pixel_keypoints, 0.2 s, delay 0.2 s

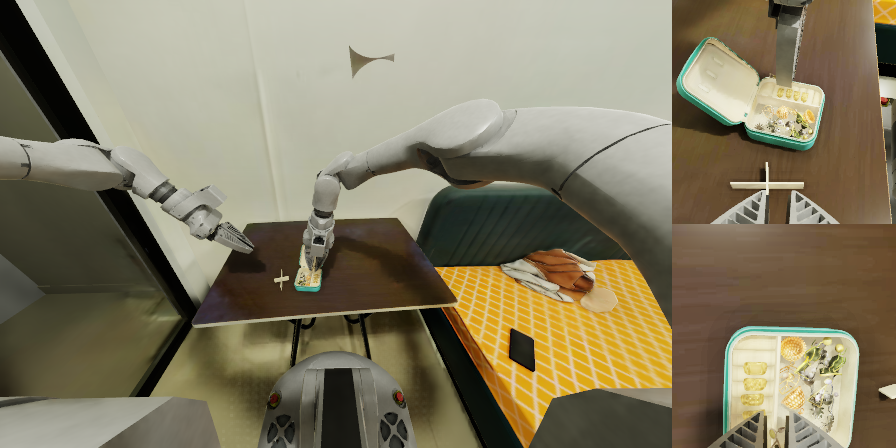R -84 162 703, -18 81 56, -98 -15 -10, 10. L -284 77 608, 59 62 52, 19 52 -83, 10. Base. Camera 580, 1 -85 -52

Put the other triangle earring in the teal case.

R472536513469569515464568516 L379501500412541493414530507 B500500500
